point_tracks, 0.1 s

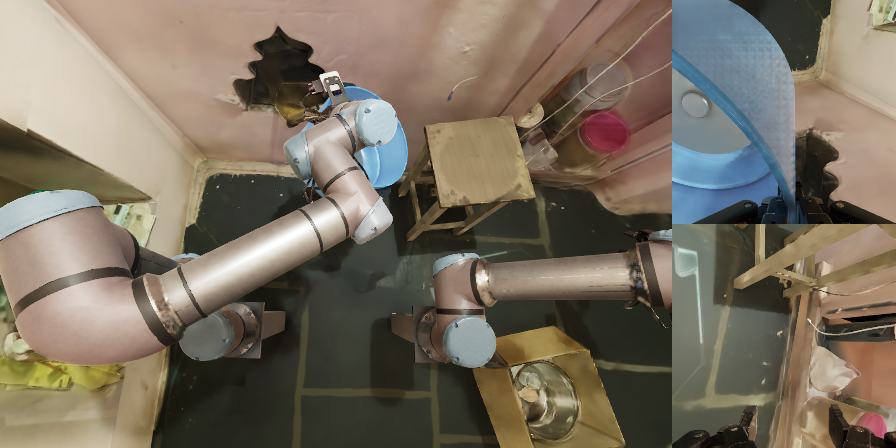R 962 60 1018, -7 -38 92, -10 -92 -39, 61. L -43 -266 790, -37 -32 88, -89 -15 -43, 5. Camera 1626, -1 -26 -97
0: (664.8, 260.0, 0.908)
1: (623.3, 253.0, 1.034)
2: (629.7, 231.2, 1.003)
10: (336.3, 121.7, 0.685)
11: (314.8, 119.1, 0.785)
12: (323.6, 121.9, 0.795)

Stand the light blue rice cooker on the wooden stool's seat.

0: (664.7, 260.0, 0.908)
1: (623.3, 253.0, 1.034)
2: (629.7, 231.3, 1.003)
10: (384.9, 118.2, 0.658)
11: (363.6, 112.7, 0.762)
12: (370.3, 116.5, 0.769)
